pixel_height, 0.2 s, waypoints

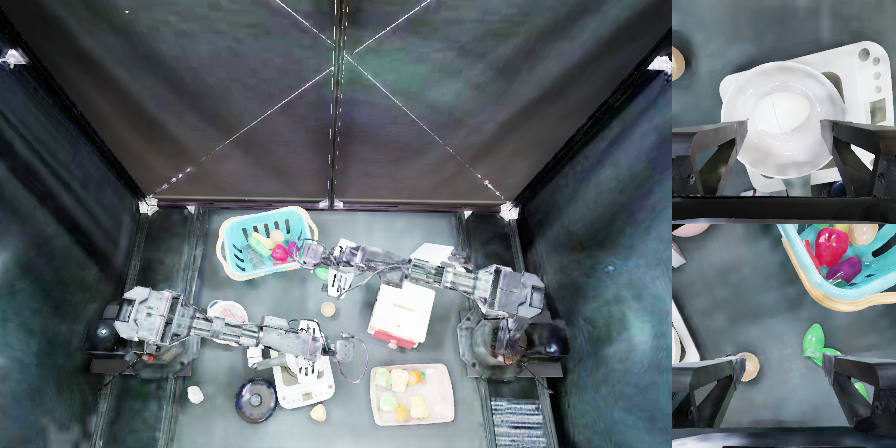R 17 1089 337, -37 92 10, 23 -1 97, 61. L -28 1162 144, 8 100 4, 0 4 -100, 58. Camera 1252, 3 91 41, 100 -4 0

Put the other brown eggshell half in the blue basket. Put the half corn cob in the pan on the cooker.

R331289126499497499501 L310357104500515498499
